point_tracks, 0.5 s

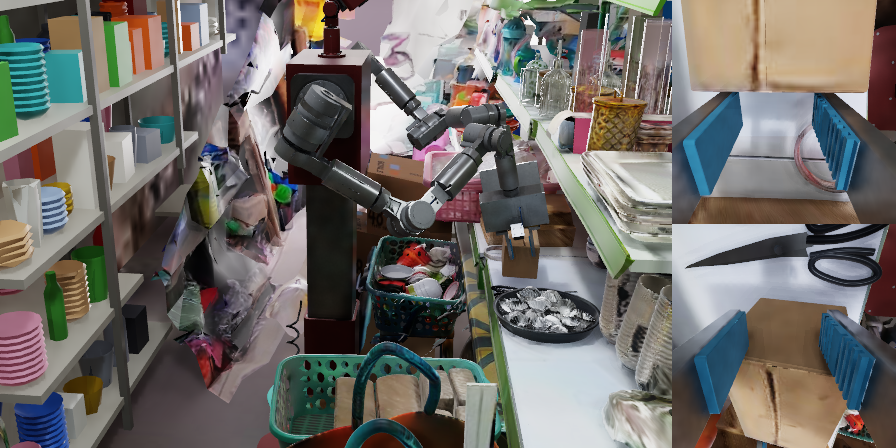R 440 65 1842, 27 82 50, -96 16 25, 41. L 466 13 1984, 19 98 7, -95 17 25, 41. Base. Camera 792, 0 -94 -34
0: (514.1, 209.2, 1.782)
1: (535.2, 249.4, 1.834)
2: (508.8, 253.4, 1.849)
10: (510.8, 182.9, 1.976)
11: (506.9, 231.3, 1.991)
12: (531.2, 227.3, 1.976)
base: (0.000, 0.000, 0.000)

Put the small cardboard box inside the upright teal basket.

0: (514.2, 209.2, 1.782)
1: (534.9, 249.3, 1.835)
2: (509.1, 253.3, 1.850)
10: (510.8, 183.0, 1.976)
11: (507.1, 231.3, 1.991)
12: (531.0, 227.4, 1.976)
base: (-0.010, -0.002, -0.003)
